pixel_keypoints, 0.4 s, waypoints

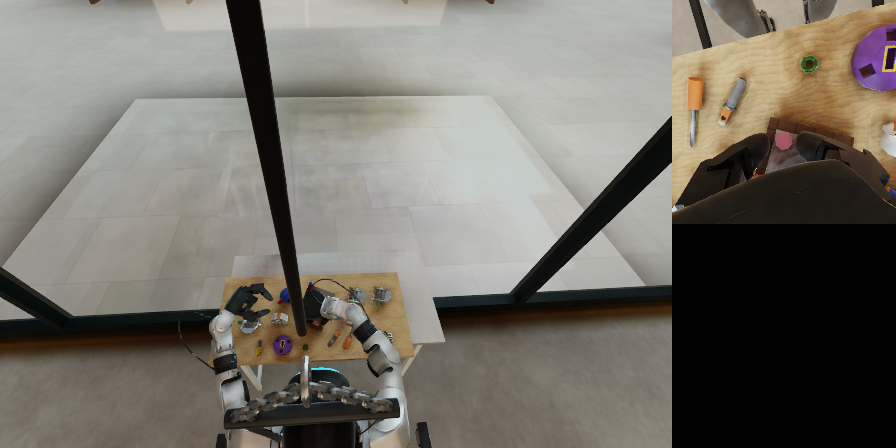R -64 311 963, 6 77 64, -99 -5 16, 23, tips -26 63 125, -26 94 122, -58 39 54. L -203 243 912, 93 25 28, 18 -95 24, 24, tips 13 64 125, 12 91 123, 46 35 50. Camera 1056, 1 -66 -75

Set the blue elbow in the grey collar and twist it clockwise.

R476607491488643491472640493t500501500i500498500 L404595535444586545442614528t501497501i501503501
